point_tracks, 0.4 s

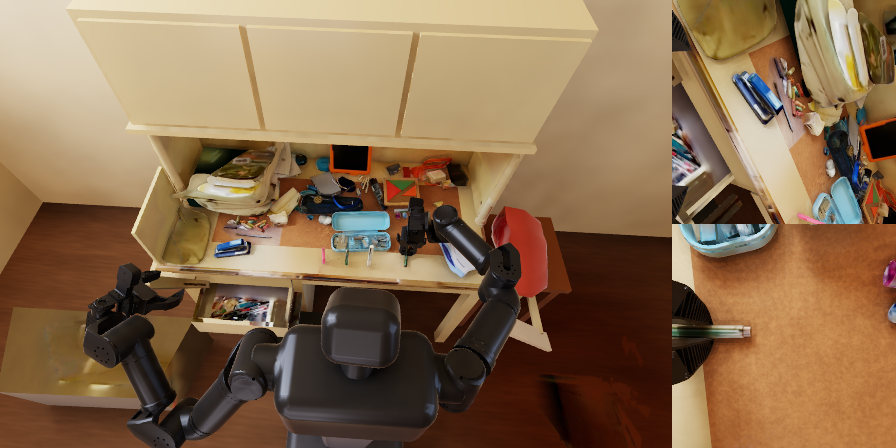R 263 103 1442, 0 49 87, 99 15 -8, 10. L -481 172 1160, 44 -24 87, 83 48 -28, 94. Camera 1278, 1 -55 -84
0: (412.3, 237.0, 1.337)
1: (402.6, 251.1, 1.443)
2: (410.8, 252.4, 1.441)
10: (140.3, 297.8, 1.056)
11: (189.1, 291.7, 1.143)
12: (162.0, 271.7, 1.176)

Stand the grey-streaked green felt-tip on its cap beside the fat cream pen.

0: (412.8, 236.2, 1.332)
1: (404.3, 250.6, 1.438)
2: (410.0, 251.5, 1.436)
